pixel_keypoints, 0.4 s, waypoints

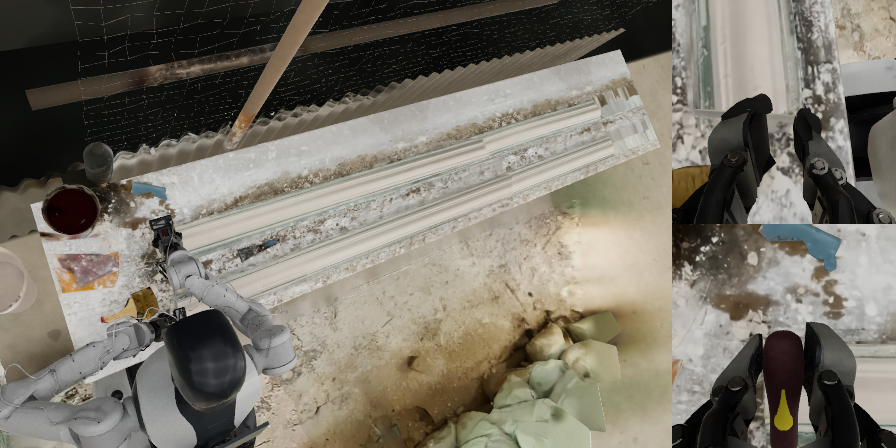R -591 17 1776, -52 -58 63, 85 -30 43, 28. L -532 337 1771, 41 -3 91, 28 95 -9, 15. Camera 1956, 39 -19 -90

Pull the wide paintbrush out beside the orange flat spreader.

R321534495308509503314506496 L301659478331659478328637479
